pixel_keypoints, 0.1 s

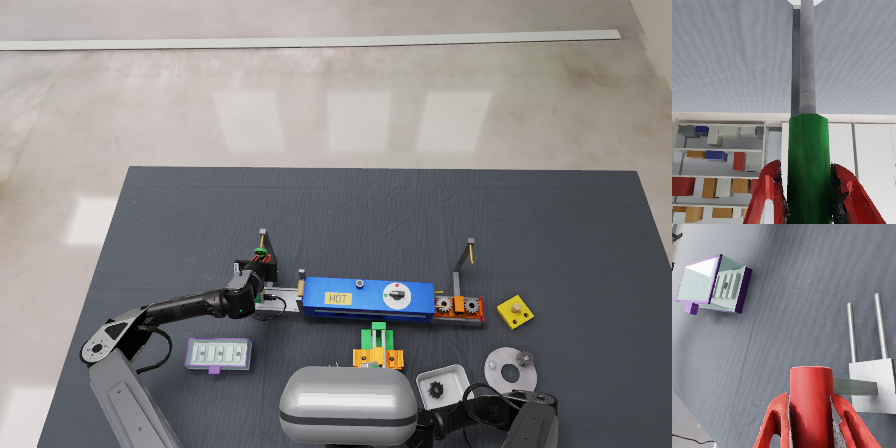R 15 407 1099, -70 -14 70, 69 12 71, 18. L -195 92 1187, 6 -31 95, -100 -5 5, 18. Camera 1261, -2 -48 -88

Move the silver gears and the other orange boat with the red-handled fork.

R543777500504746506509745494 L417576502424549502431549503
